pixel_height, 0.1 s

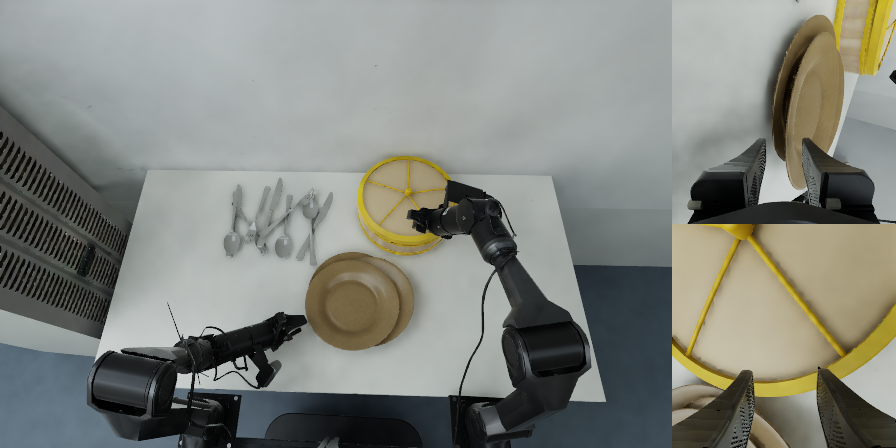R 194 847 400, -24 91 33, 94 30 -15, 34. L -106 926 184, 77 52 36, 42 -85 32, 31. Camera 990, -2 90 43, 100 2 0

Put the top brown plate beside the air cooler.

R429236142499499516501 L298325064500500500499
